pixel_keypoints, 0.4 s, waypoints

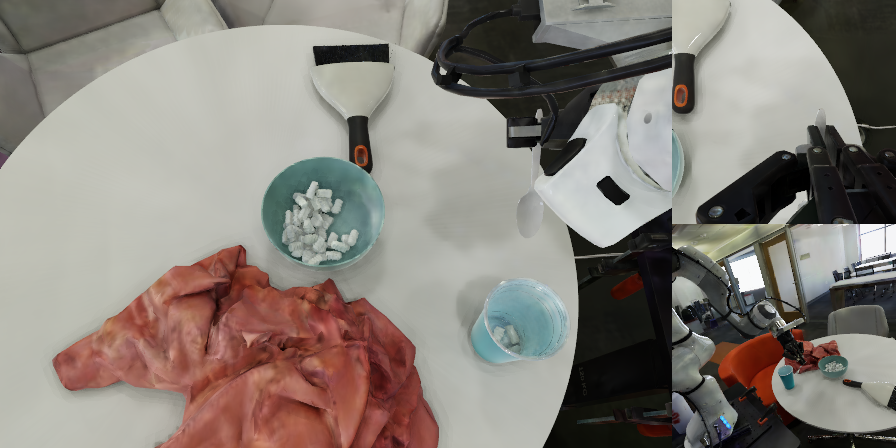R 219 -99 474, 2 -18 98, 100 -4 -3, 8. Camera 606, 0 -45 -89

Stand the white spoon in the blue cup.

R835604277744465294767467294
